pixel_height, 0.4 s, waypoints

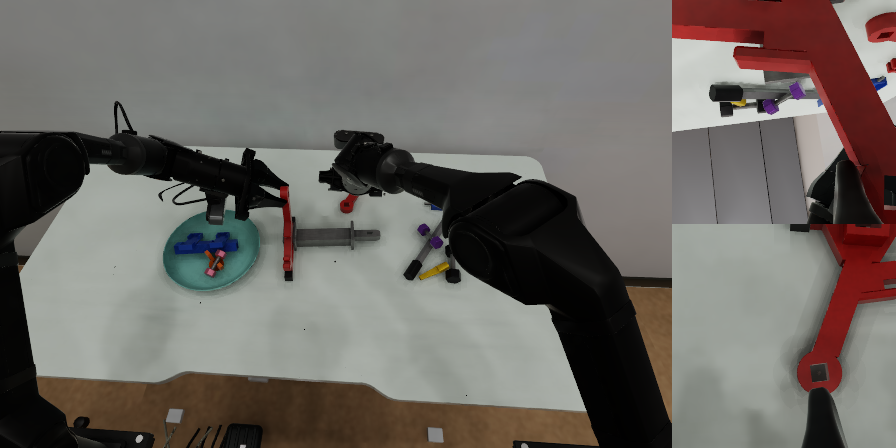R 43 553 487, 5 86 51, 99 1 -11, 53. L -108 525 443, 84 54 9, -2 -14 99, 32. Camera 658, 0 82 58, 100 0 0

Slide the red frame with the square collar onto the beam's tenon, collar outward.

R350194078501499499499 L280194133500500500468
